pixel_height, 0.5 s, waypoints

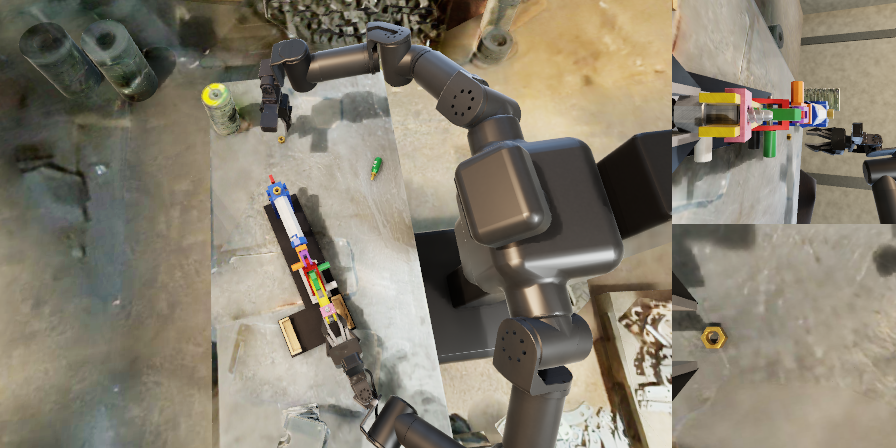R -180 1142 701, 0 99 -11, -100 0 4, 37. L -13 1127 99, -40 20 89, 91 1 41, 26. Camera 1220, 0 95 31, 100 0 0

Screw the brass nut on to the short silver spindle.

R281135030501500500498 L331318095501500500474
